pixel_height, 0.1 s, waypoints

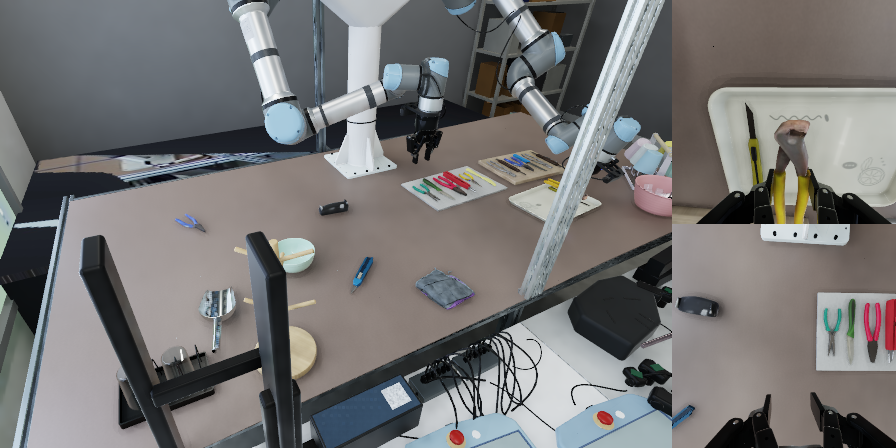R 299 560 1231, -1 100 0, 87 1 50, 53. L 914 727 1317, -17 94 29, -87 0 -50, 43. Camera 789, 0 56 83, 100 0 0

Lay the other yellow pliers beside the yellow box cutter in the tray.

R416189162499531500499 L568189062501500499460
